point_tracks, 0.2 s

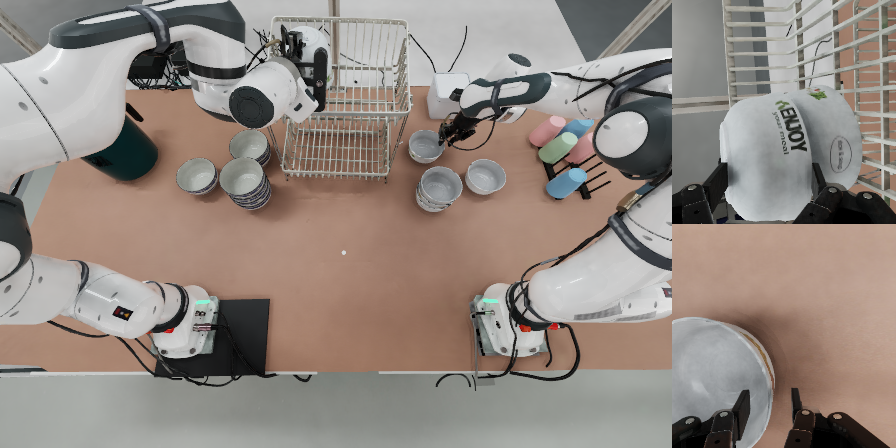R 437 -324 1042, -19 36 92, 98 4 18, 39. L -90 -428 687, 14 -67 73, -7 73 68, 73. Camera 936, -2 -36 -93
0: (464.6, 121.4, 0.932)
1: (438.7, 142.2, 1.036)
2: (452.1, 143.7, 1.047)
10: (289.6, 72.5, 0.599)
11: (302.1, 81.0, 0.719)
12: (301.6, 40.0, 0.655)

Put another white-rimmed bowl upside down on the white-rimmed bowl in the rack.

0: (462.4, 121.8, 0.943)
1: (436.9, 142.3, 1.047)
2: (450.3, 143.8, 1.058)
10: (293.1, 76.7, 0.613)
11: (305.4, 76.7, 0.719)
12: (304.9, 53.8, 0.683)
